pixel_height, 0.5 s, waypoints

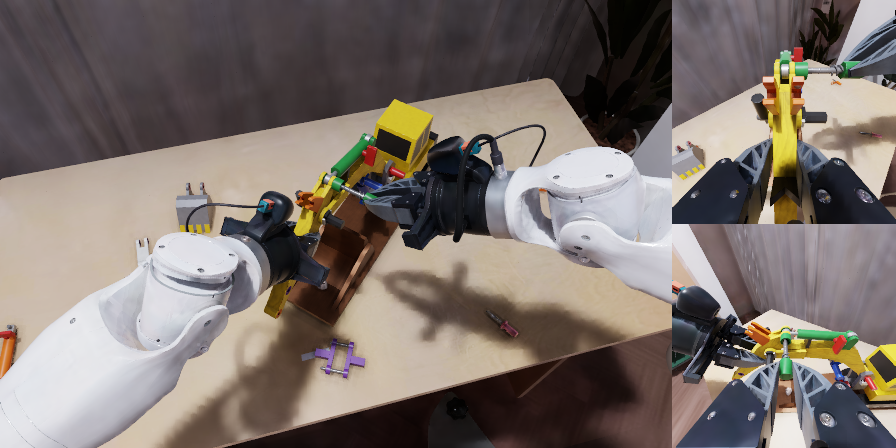R 54 543 379, -80 48 36, 49 18 85, 14. L -40 605 366, 40 64 66, 86 -1 -51, 20. Camera 819, 0 84 54, 100 0 0

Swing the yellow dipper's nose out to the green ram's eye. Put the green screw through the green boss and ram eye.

R374200275500500500486 L306236213500500501480
